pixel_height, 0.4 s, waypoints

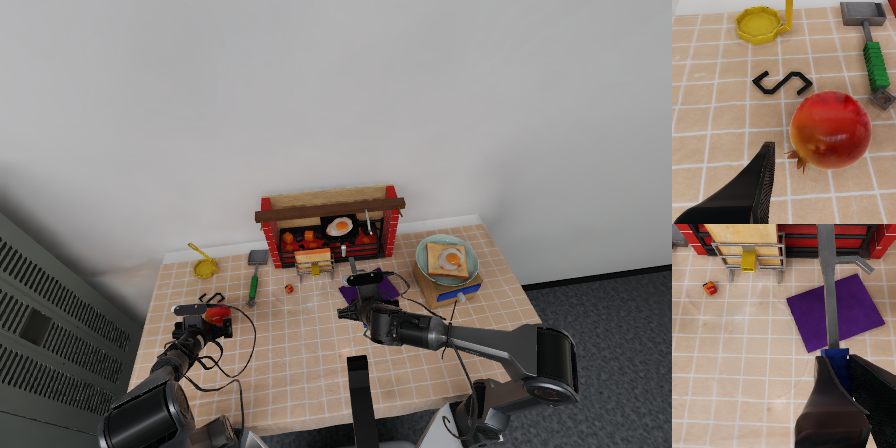R 44 749 376, -13 78 61, 98 2 19, 18. L -380 857 382, -6 70 71, 100 2 7, 96. Camera 939, -2 76 65, 100 3 0

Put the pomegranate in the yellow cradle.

R363303190500500500482 L220315036499500499501
